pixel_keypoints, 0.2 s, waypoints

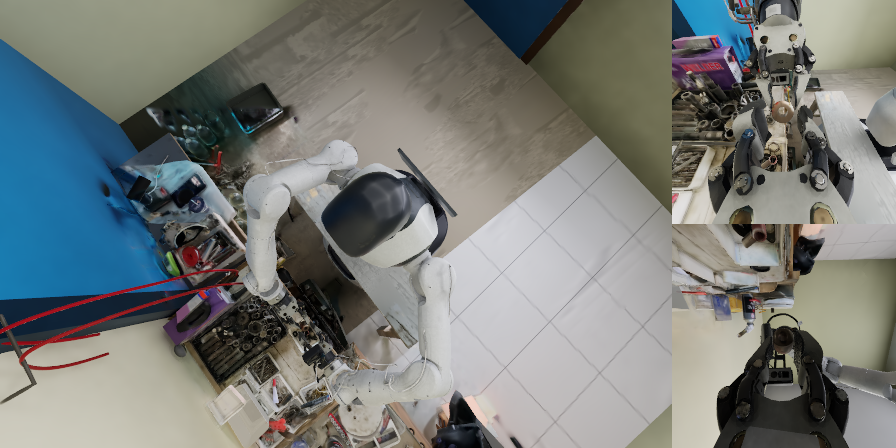R -121 364 1229, 54 74 40, 78 -62 10, 29. L -108 383 1223, -61 -73 30, 78 -61 10, 38. Camera 1453, 0 -17 -99

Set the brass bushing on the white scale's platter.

R448616500464653501470644500 L490699499476651498465663499
